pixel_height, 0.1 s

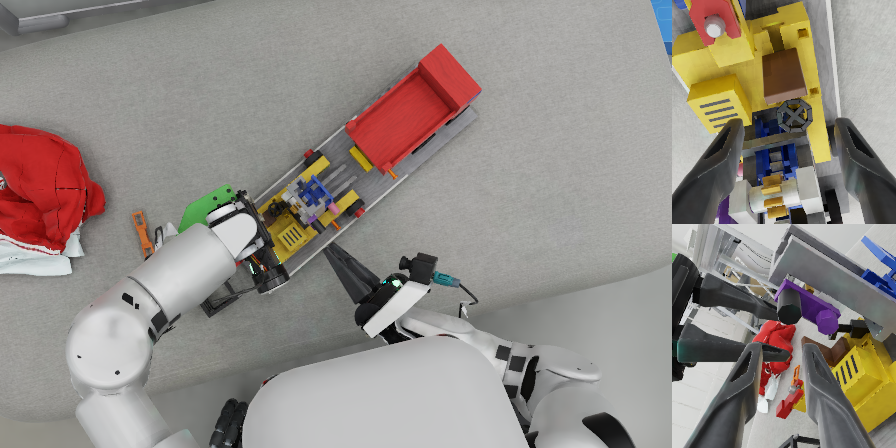R 11 905 46, -65 -1 76, 37 87 34, 19. L -97 920 86, 9 98 18, -47 -12 88, 41. Camera 1023, 1 100 9, 100 -1 0

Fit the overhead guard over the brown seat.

R338252118500500500501 L239237112504498495501
